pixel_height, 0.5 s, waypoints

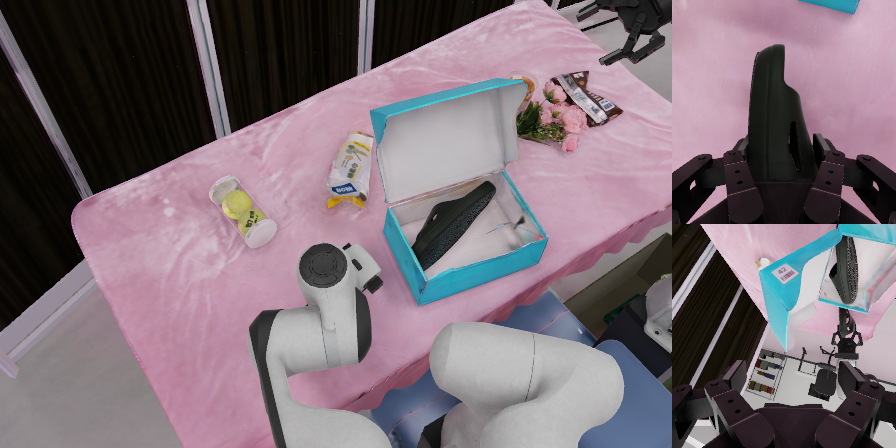R 449 793 913, -84 53 -15, 34 29 -89, 85. L -3 1131 554, 5 96 26, 63 17 -75, 53. Camera 1213, 0 84 55, 100 0 0

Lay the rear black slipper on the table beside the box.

R592039420500500500501 L336309083500500500525
